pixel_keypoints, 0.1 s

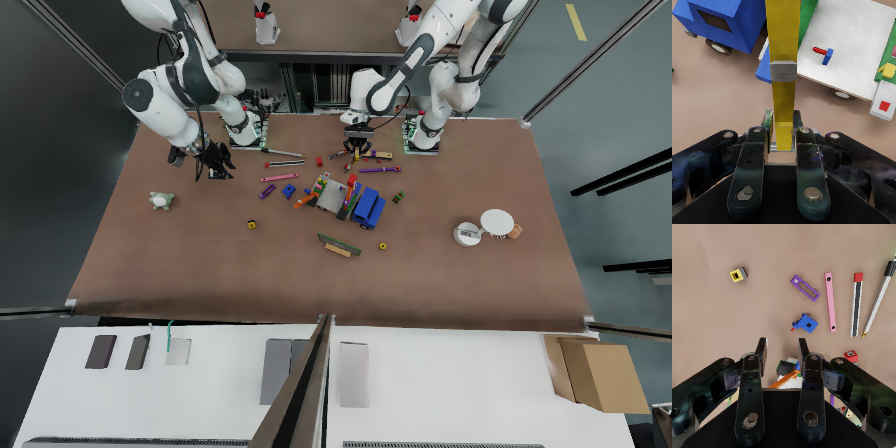R -391 -196 790, 9 23 97, 7 -97 23, 33. L 96 -314 1024, -2 75 66, -100 -6 4, 16. Camera 1053, 0 -31 -95

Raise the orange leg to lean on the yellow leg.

R374395500 L516355486510395474513396474
